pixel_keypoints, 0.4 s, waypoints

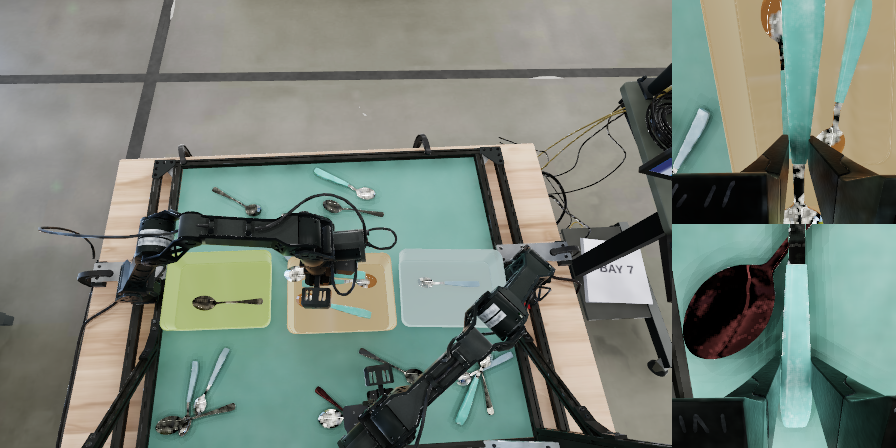R 104 418 882, 3 39 92, -12 -91 39, 18. L -30 114 908, 11 39 91, -5 92 -39, 12. Camera 988, 0 -40 -92

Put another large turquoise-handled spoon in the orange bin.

R551783500546785504546771496 L497583547504609544503597538
